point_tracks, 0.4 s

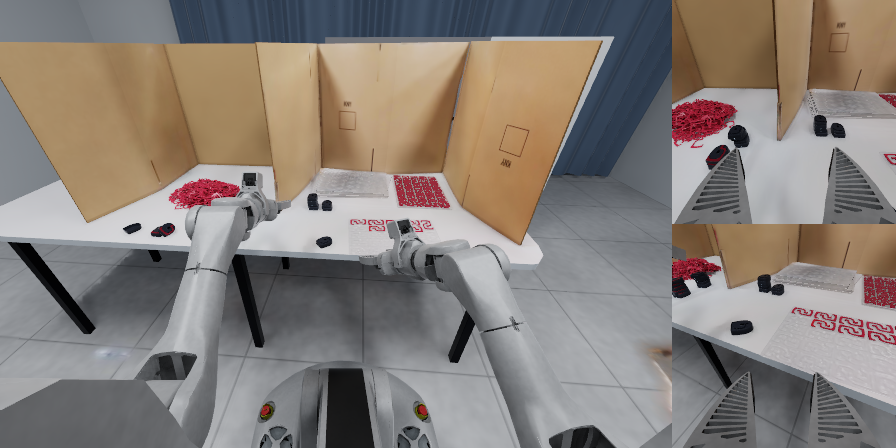R 117 95 809, -27 7 96, 94 -18 28, 80. L -212 -66 864, -2 -16 99, 100 0 2, 118. Base. Camera 576, 0 -84 -55
0: (394.7, 257.6, 0.694)
1: (360.0, 259.5, 0.795)
2: (390.1, 252.3, 0.823)
10: (259.5, 207.1, 0.745)
11: (291.1, 203.2, 0.865)
12: (247.5, 203.4, 0.863)
base: (0.000, 0.000, 0.000)

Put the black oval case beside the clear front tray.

0: (394.7, 257.6, 0.694)
1: (359.7, 259.5, 0.795)
2: (390.4, 252.2, 0.823)
10: (259.5, 207.1, 0.745)
11: (291.2, 203.2, 0.865)
12: (247.4, 203.4, 0.863)
base: (0.019, 0.005, 0.040)
